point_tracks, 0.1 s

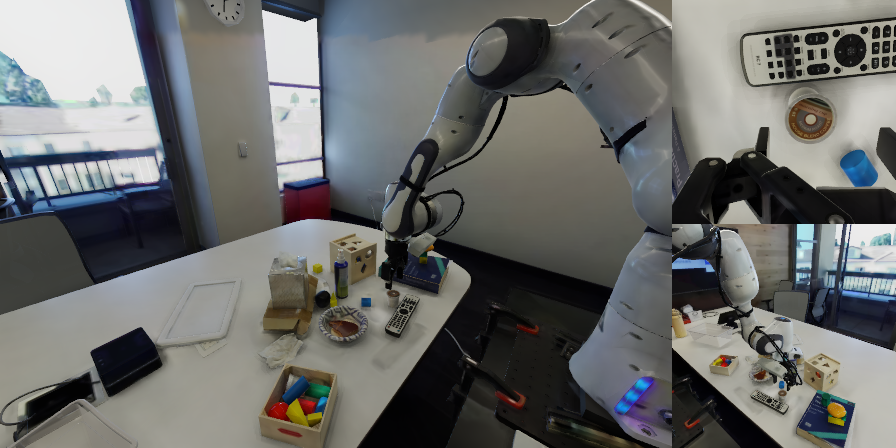R 199 200 920, 2 94 33, -62 27 -73, 77. Camera 617, -2 -93 -36
0: (396.1, 250.7, 0.880)
1: (400.7, 276.9, 0.955)
2: (387.5, 289.2, 0.884)

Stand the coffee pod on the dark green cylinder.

0: (395.4, 260.0, 0.891)
1: (400.2, 284.3, 0.969)
2: (386.3, 297.5, 0.900)
